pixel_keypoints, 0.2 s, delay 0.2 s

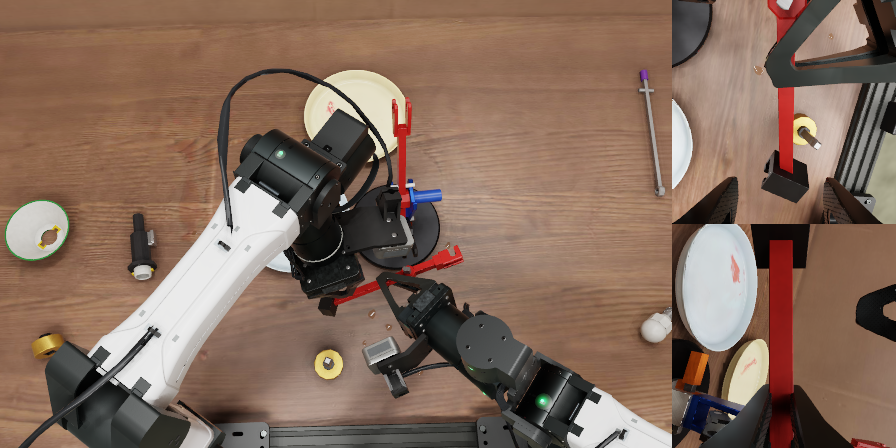R 67 76 752, -66 -53 53, -28 -48 -83, 10. L 5 66 716, 25 48 84, 23 81 -54, 42. Camera 917, -1 -32 -95

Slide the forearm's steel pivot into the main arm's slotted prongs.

R620672492551588486548578497 L478510497512613496499545499
